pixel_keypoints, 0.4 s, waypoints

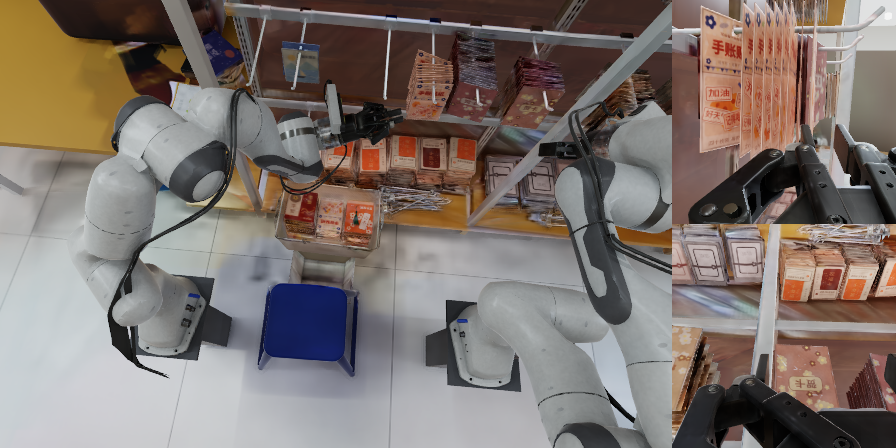R 507 -160 855, 2 -14 99, -100 -6 1, 88. L 169 -295 1040, 96 -20 -18, 12 91 -40, 23. Camera 1583, 1 -37 -93

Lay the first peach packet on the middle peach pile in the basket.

L524354504568349505565330505
